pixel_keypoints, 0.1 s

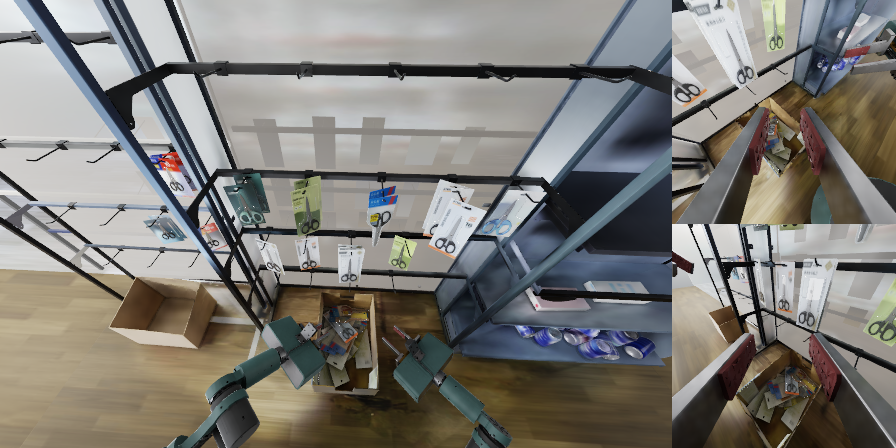R 165 329 672, -61 -36 70, 77 -47 43, 41. L -41 301 638, 60 1 80, 68 53 -51, 23. Base. Camera 1383, 0 -68 -73

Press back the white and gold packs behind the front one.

R592716500550675503561657497 L453688500489667504482654497 B510499501
